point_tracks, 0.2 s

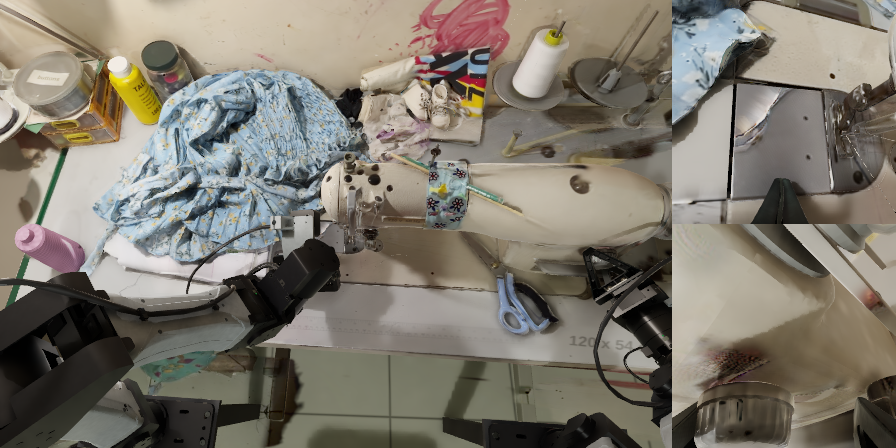R 388 59 616, -23 -69 68, 72 35 60, 71. L -22 49 747, 31 -34 89, 93 -8 -36, 0. Camera 723, -3 -38 -92
0: (666.0, 336.9, 0.534)
1: (591.8, 255.1, 0.589)
2: (613.0, 273.5, 0.644)
10: (296.8, 283.5, 0.641)
11: (329.0, 251.7, 0.743)
12: (318.6, 252.3, 0.751)

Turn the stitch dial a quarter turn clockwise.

0: (670.7, 339.9, 0.525)
1: (592.4, 257.8, 0.576)
2: (613.2, 274.0, 0.634)
10: (286.3, 293.2, 0.596)
11: (322.4, 258.7, 0.699)
12: (311.3, 259.3, 0.706)
